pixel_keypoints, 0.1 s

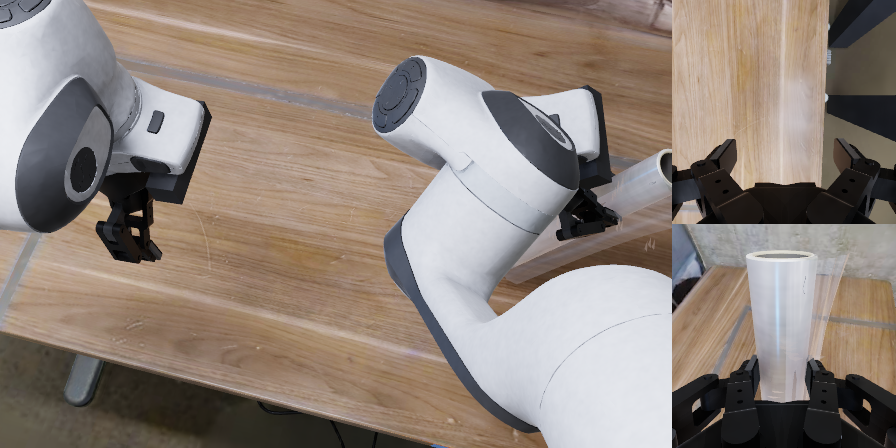R 293 -30 850, 74 24 63, -1 94 -34, 38. L -179 -10 815, 13 44 89, -22 89 -40, 85. Camera 1042, 0 -41 -91

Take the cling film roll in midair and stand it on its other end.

R691364465730420482730445497 L310334518341496513371369512
